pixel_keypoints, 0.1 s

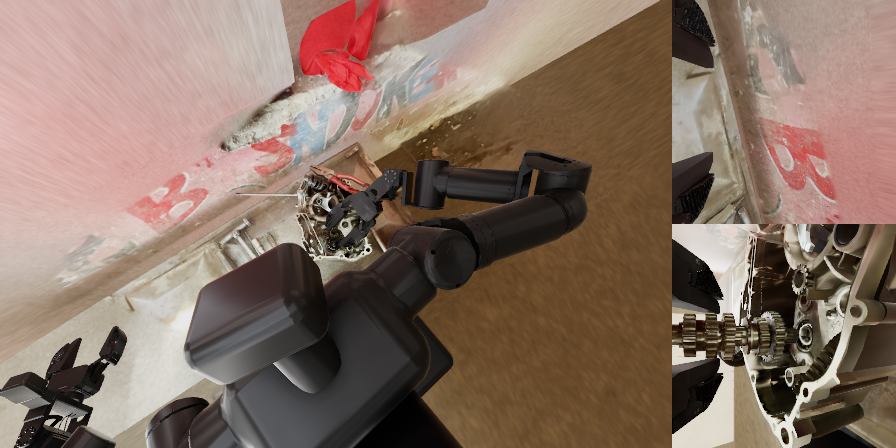R -2 36 866, -63 64 44, 62 76 -21, 47. L -600 267 739, -24 -61 76, 95 -30 7, 82. Camera 1009, 0 -24 -97

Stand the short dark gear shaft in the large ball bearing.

R525481520497517507500525519
